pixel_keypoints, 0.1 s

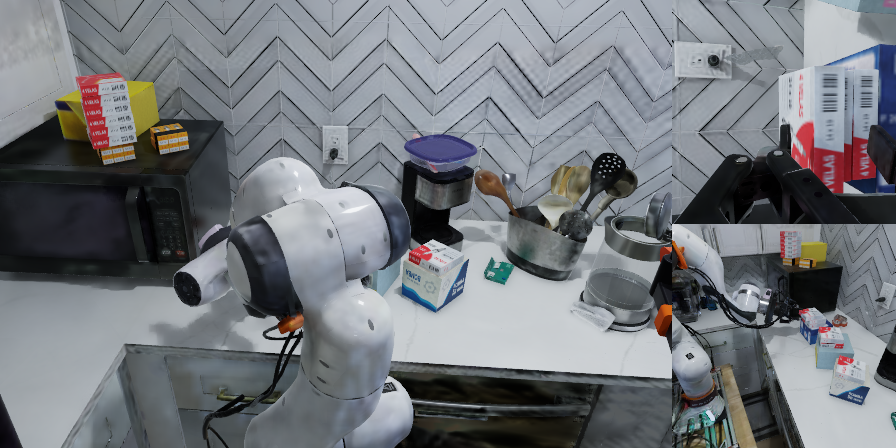R -146 47 1236, 36 -21 91, -2 97 23, 57. Camera 835, 1 -86 -51

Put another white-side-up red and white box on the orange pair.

R417547520442503516443544517
